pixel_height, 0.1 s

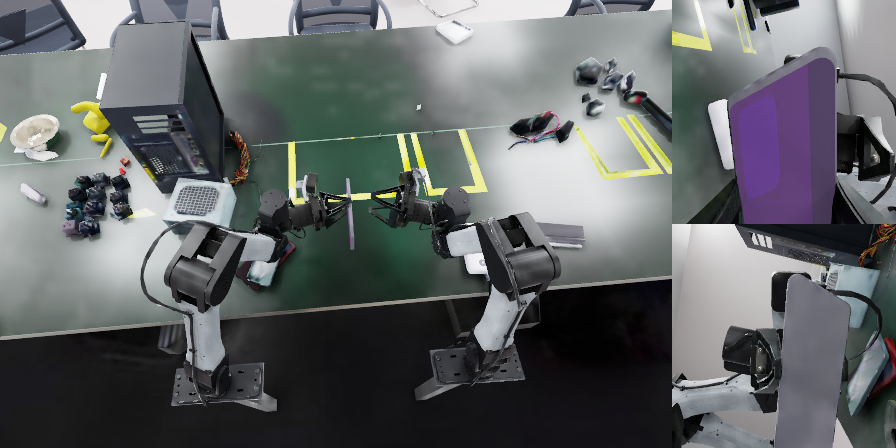R 84 750 495, -98 -5 20, 0 97 24, 98. L 11 769 502, 96 0 28, 5 -98 -18, 44. Camera 946, -1 86 50, 100 2 0

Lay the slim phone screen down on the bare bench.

R373204196500499501500 L345199196505497496456
